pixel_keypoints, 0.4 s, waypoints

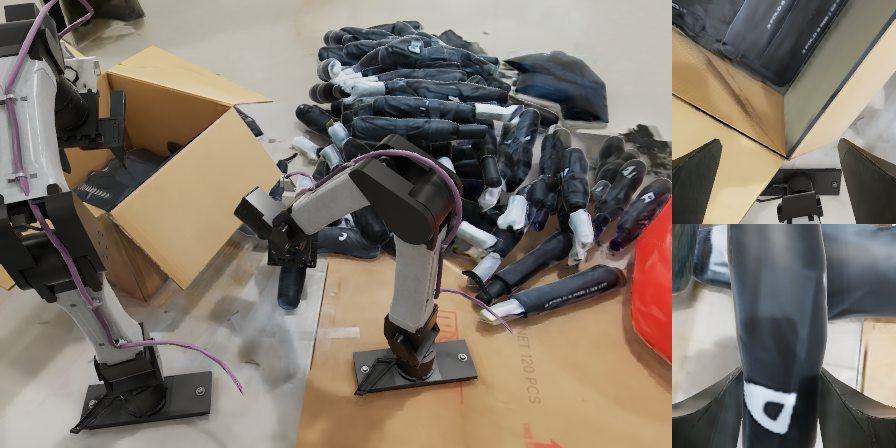R -86 73 1029, 3 6 100, 100 6 -3, 47. L -395 -103 804, -5 29 96, 99 -10 8, 87. Camera 802, 0 -71 -70

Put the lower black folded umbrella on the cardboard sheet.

R451543485454542486464543488
